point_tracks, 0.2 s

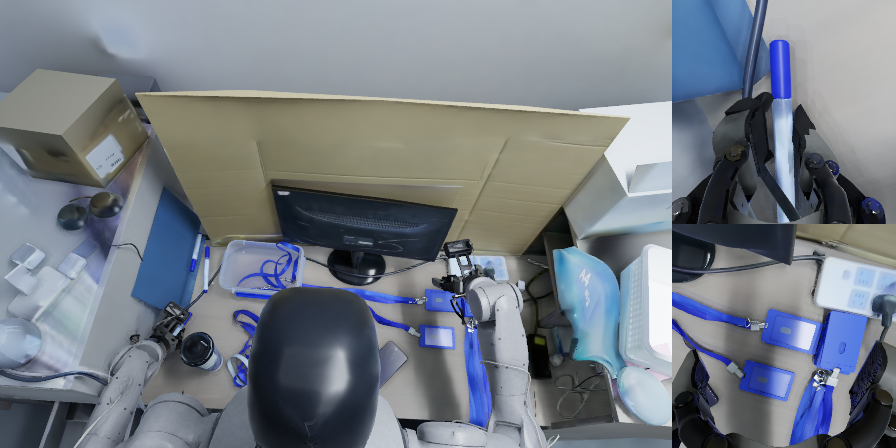R 334 148 1202, -11 -12 99, 98 -17 9, 121. L -490 328 1321, 8 -15 98, 83 56 2, 15. Camera 1338, 1 -47 -88
0: (472.2, 287.6, 1.084)
1: (430.1, 280.7, 1.196)
2: (477.6, 271.7, 1.209)
10: (159.6, 346.2, 1.203)
11: (183.2, 332.4, 1.321)
12: (173.9, 326.2, 1.321)

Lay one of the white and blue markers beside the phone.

10: (162.0, 340.4, 1.206)
11: (184.3, 326.9, 1.324)
12: (179.0, 323.3, 1.324)
